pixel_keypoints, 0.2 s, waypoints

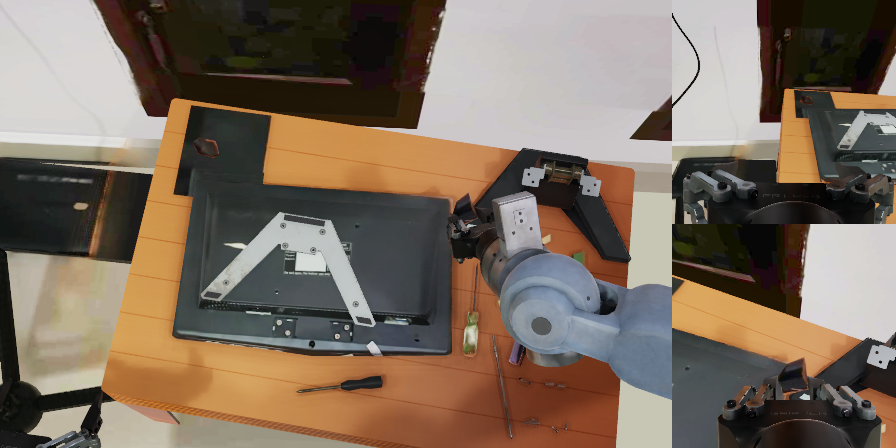R 169 -12 1097, -13 -30 94, 97 -22 7, 33. L -312 179 935, 13 -59 80, 99 12 -7, 103. Camera 1135, 0 -29 -96

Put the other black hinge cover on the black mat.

R635512502589480501621464502
